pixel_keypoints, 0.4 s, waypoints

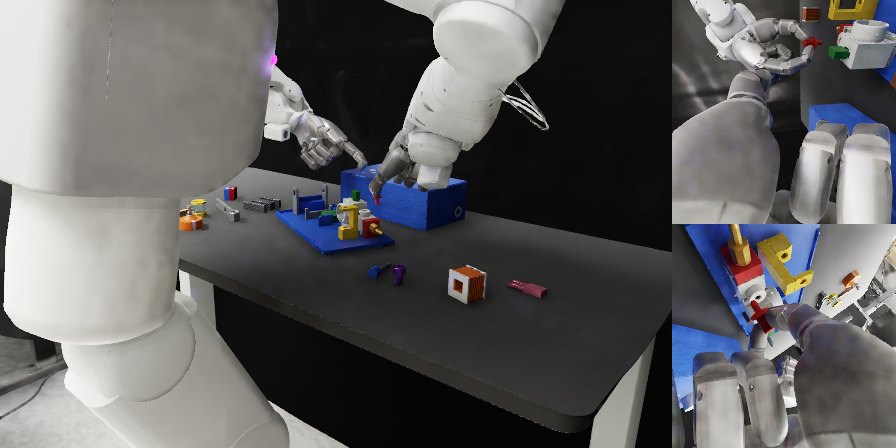R 71 -58 1032, -51 75 42, -39 24 -89, 8, tips -36 -91 190, -35 -106 191, -19 -80 97, 0 -82 92, 20 -87 81. L 15 -140 1148, 26 51 -82, 59 59 55, 69, tips -52 62 200, -51 143 200, -17 78 100, 1 80 93, 21 82 84. Camera 347, 0 -95 -30

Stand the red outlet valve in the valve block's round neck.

R568384517528452517525456523i500500500m500500500 L493365500521420501494374499t500500500i500499500
